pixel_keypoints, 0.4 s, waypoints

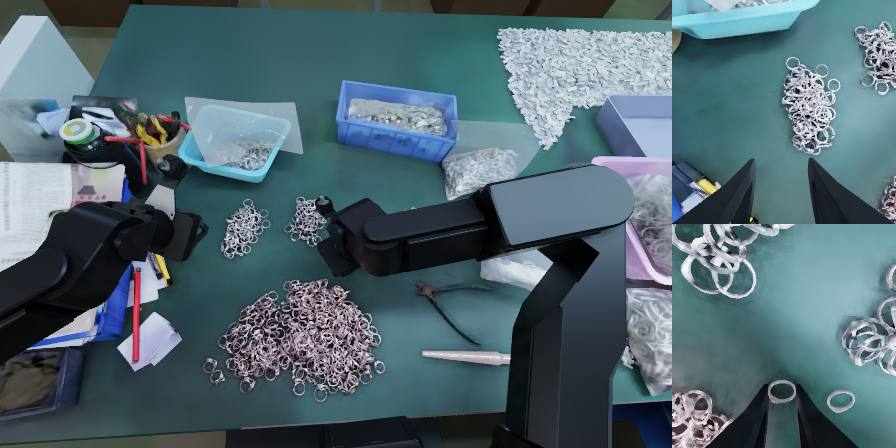R 20 78 606, -6 46 88, 85 -44 29, 19. L -241 5 523, 13 -3 99, 94 32 -11, 37. Base. Camera 583, 6 -47 -88

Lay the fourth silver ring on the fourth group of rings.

R521513454509559467518550458 L305508501375513501342495501 B500500500
